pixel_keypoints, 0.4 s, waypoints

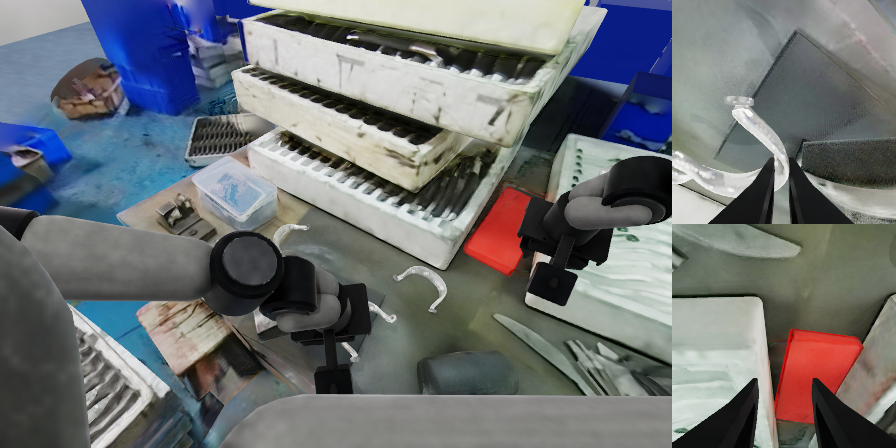R 316 50 515, 13 51 85, -86 -37 35, 34. L 3 157 504, 13 50 86, -99 13 7, 9. Base. Camera 541, 0 -70 -72

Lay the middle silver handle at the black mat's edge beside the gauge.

R740487500723560498683537502 L490630519495664514507662516 B500500500
